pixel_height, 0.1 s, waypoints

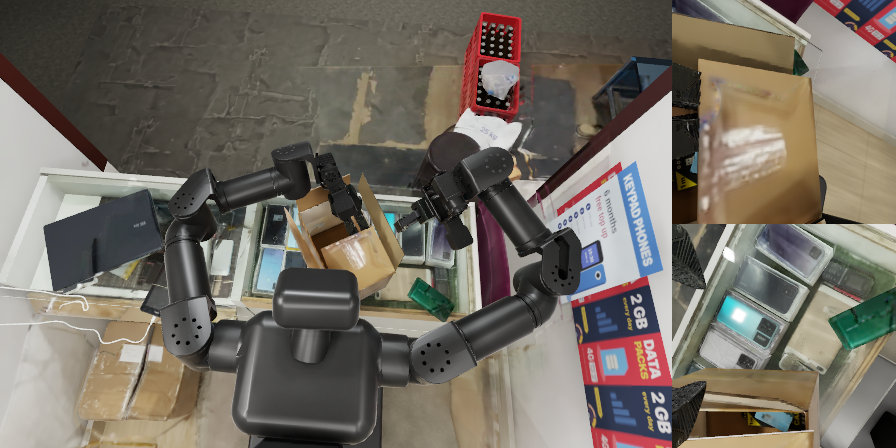R 233 1022 418, -13 99 9, -89 -7 -45, 82. L 90 1057 391, 40 81 -43, -90 26 -35, 0. Camera 1289, 1 93 38, 100 -1 0

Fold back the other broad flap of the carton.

R412224267500500501501 L362236279501501500500
